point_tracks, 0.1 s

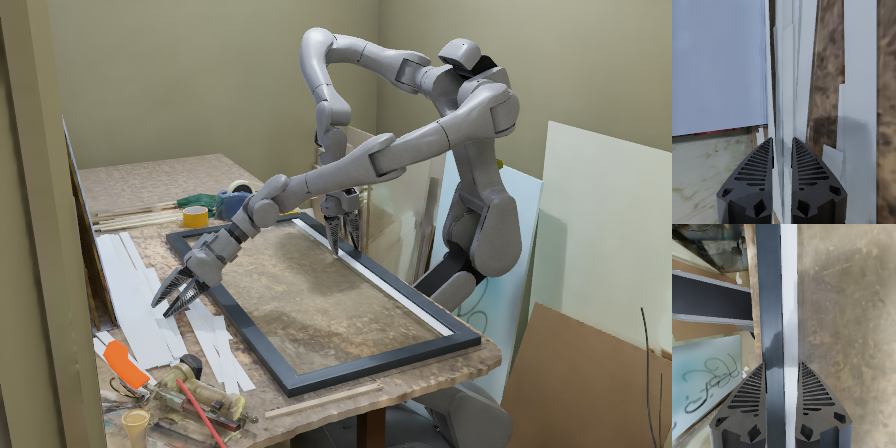R 29 69 2088, 13 91 40, -88 29 -37, 58. L -420 202 1731, -70 71 -10, 56 64 53, 33. Camera 816, 0 -94 -34
0: (340.7, 210.2, 2.039)
1: (357.6, 243.8, 2.102)
2: (334.1, 251.9, 2.073)
10: (198.2, 272.0, 1.743)
11: (170.0, 313.6, 1.745)
12: (154.8, 301.0, 1.717)

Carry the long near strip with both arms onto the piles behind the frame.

0: (340.7, 210.2, 2.039)
1: (357.7, 243.7, 2.102)
2: (333.9, 252.0, 2.073)
10: (198.2, 272.1, 1.743)
11: (170.2, 313.9, 1.745)
12: (154.7, 301.0, 1.716)
